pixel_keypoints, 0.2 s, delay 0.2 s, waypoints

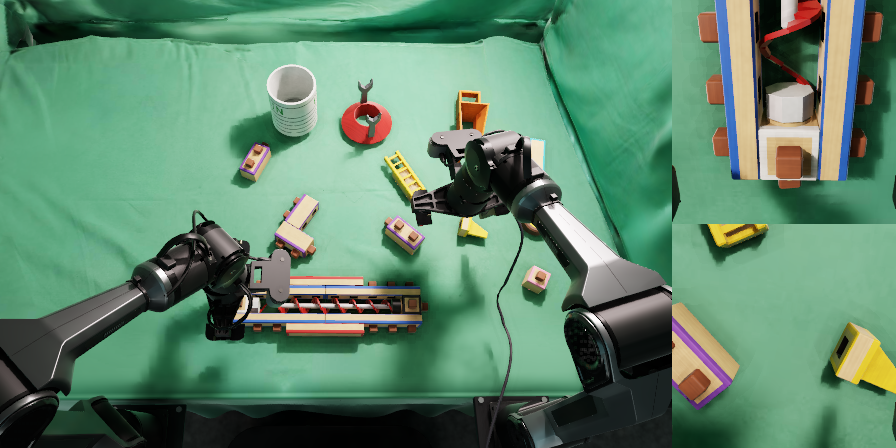R 191 -16 829, -5 32 95, 99 -11 8, 99. L -161 118 801, -2 37 93, 0 93 -37, 99. Camera 851, 1 -38 -92

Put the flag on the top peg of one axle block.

R658430529600466534672493510 L386578501397668498403555502
